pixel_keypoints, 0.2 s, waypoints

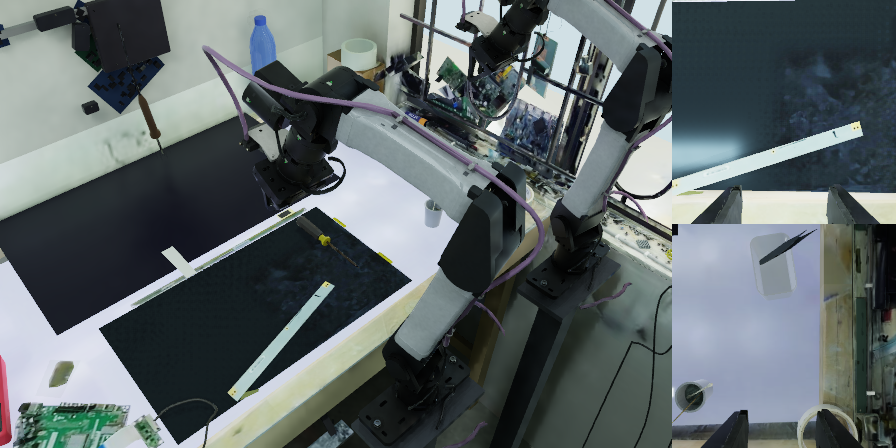R 284 -301 1177, -31 42 85, 75 -44 49, 27. L -85 -39 905, -31 45 84, 75 -43 51, 33. Camera 870, 0 -74 -67

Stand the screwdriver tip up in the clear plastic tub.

R674213500632283499649269501 L467396497463448499432470498
